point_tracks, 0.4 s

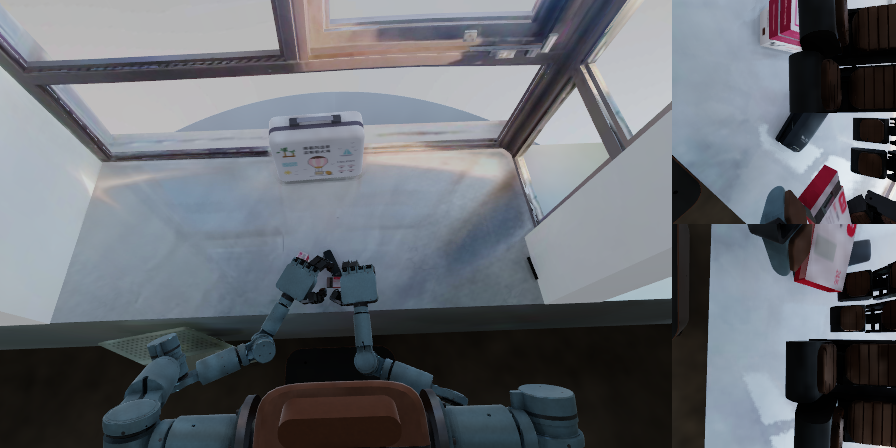R 51 194 1160, 10 38 92, -34 88 -32, 33, tips -69 -74 106, -79 -122 116, -53 -125 110, -14 -82 62, 5 -92 52. L -41 189 1165, 38 36 85, 15 -93 33, 58, tips -74 73 109, -83 141 115, -60 154 113, -12 83 62, 8 92 54. Camera 1244, -2 -44 -90
0: (348.9, 273.3, 1.050)
1: (353.8, 274.7, 1.169)
2: (348.6, 289.6, 1.152)
3: (-0.069, -0.074, 0.106)
4: (-0.079, -0.122, 0.116)
5: (-0.053, -0.125, 0.110)
6: (-0.014, -0.082, 0.062)
7: (0.005, -0.092, 0.052)
10: (307.6, 271.7, 1.063)
11: (325.7, 269.1, 1.177)
12: (321.9, 291.9, 1.152)
13: (-0.074, 0.073, 0.109)
14: (-0.083, 0.141, 0.115)
15: (-0.060, 0.154, 0.113)
16: (-0.012, 0.083, 0.062)
17: (0.008, 0.092, 0.054)

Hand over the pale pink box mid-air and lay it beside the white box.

0: (348.0, 273.1, 1.049)
1: (352.9, 275.2, 1.168)
2: (347.7, 289.3, 1.151)
4: (-0.079, -0.123, 0.116)
7: (0.005, -0.092, 0.053)
10: (307.7, 272.1, 1.064)
11: (325.7, 269.8, 1.179)
12: (321.9, 292.7, 1.153)
13: (-0.075, 0.072, 0.109)
